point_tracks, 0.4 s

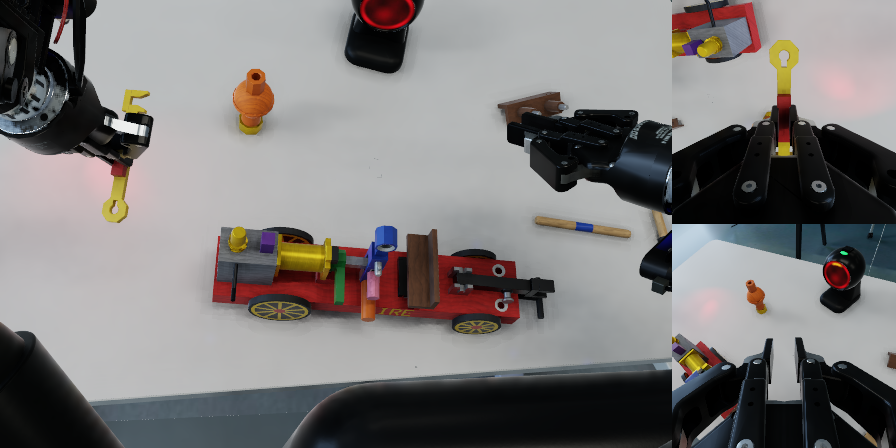R 190 -94 778, -69 -32 65, 72 -45 54, 22. L -208 -68 743, 16 20 97, -98 -9 18, 12. Camera 883, 16 -42 -89
0: (639.4, 161.7, 0.700)
1: (513.9, 137.9, 0.767)
2: (538.3, 122.0, 0.789)
10: (54.0, 110.0, 0.627)
11: (103.1, 152.0, 0.746)
12: (133.9, 154.5, 0.740)

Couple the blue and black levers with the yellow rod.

0: (588.0, 178.2, 0.682)
1: (454.4, 162.6, 0.733)
2: (474.5, 156.4, 0.766)
10: (133.3, 97.6, 0.603)
11: (201.9, 122.1, 0.719)
12: (220.9, 123.6, 0.711)
